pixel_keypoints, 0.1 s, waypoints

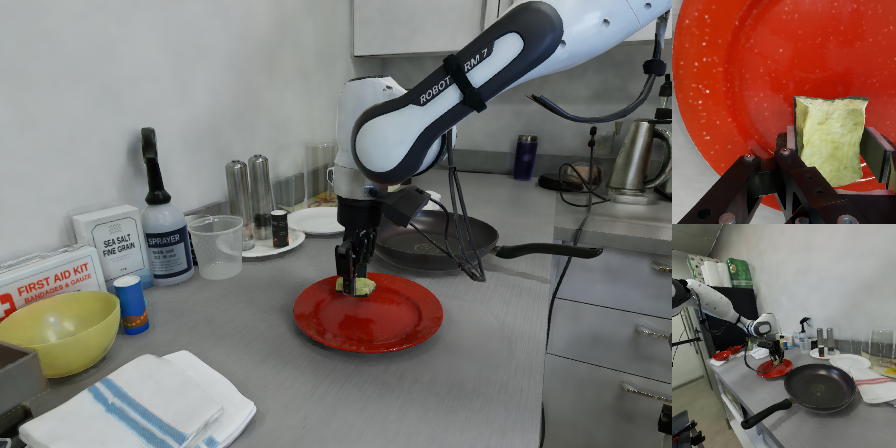R 34 105 710, -4 94 34, -43 29 -85, 47. Camera 387, -2 -94 -33

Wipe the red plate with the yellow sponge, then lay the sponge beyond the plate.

R495465519493553501485562549
